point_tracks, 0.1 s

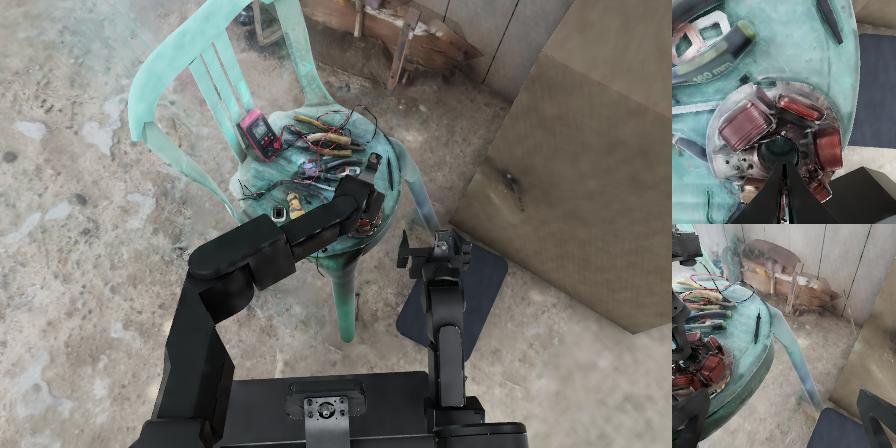R 196 23 1128, -5 -74 67, 100 -3 3, 99. L 56 -40 1218, 11 13 99, 91 38 -15, 3. Camera 1180, 1 -36 -93
0: (438.9, 280.8, 1.047)
1: (400.8, 235.7, 1.126)
2: (457.0, 233.7, 1.130)
10: (356.9, 197.1, 1.100)
11: (365.2, 208.5, 1.216)
12: (355.7, 204.6, 1.220)

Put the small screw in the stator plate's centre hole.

0: (438.5, 280.6, 1.045)
1: (400.4, 235.4, 1.124)
2: (456.6, 233.4, 1.128)
10: (357.0, 195.7, 1.098)
11: (364.8, 206.7, 1.214)
12: (356.1, 203.1, 1.218)
